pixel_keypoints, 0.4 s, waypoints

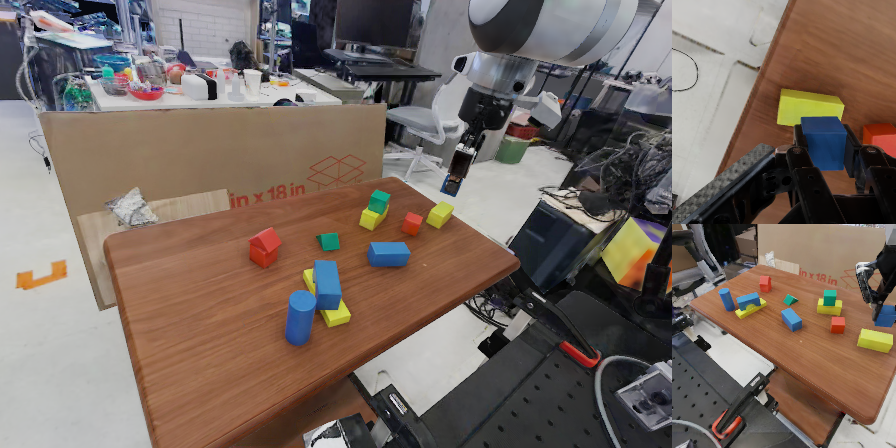R 220 -76 608, -17 81 57, -49 43 -76, 29. Camera 333, 17 -81 -57

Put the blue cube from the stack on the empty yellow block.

R642349508617440490614445525
